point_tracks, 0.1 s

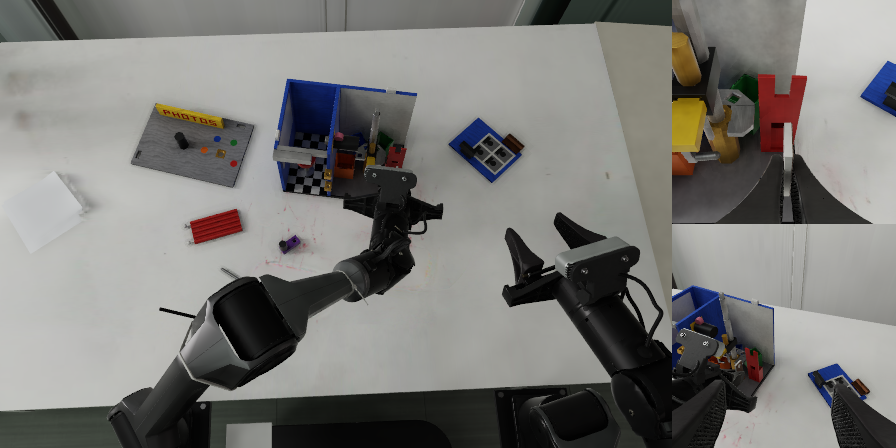R 255 10 685, -30 -71 63, 95 -28 13, 62. L 105 -72 958, 14 -60 79, 99 12 -9, 3. Camera 957, 1 -35 -94
0: (596.0, 309.6, 0.609)
1: (508.9, 241.6, 0.680)
2: (567.5, 223.0, 0.690)
10: (391.0, 223.8, 0.864)
11: (402.1, 183.6, 0.957)
12: (388.8, 182.2, 0.959)

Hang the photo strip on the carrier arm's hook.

0: (594.7, 310.3, 0.614)
1: (507.9, 244.5, 0.688)
2: (566.5, 225.7, 0.698)
10: (391.2, 225.9, 0.869)
11: (396.9, 182.0, 0.960)
12: (385.6, 181.1, 0.960)
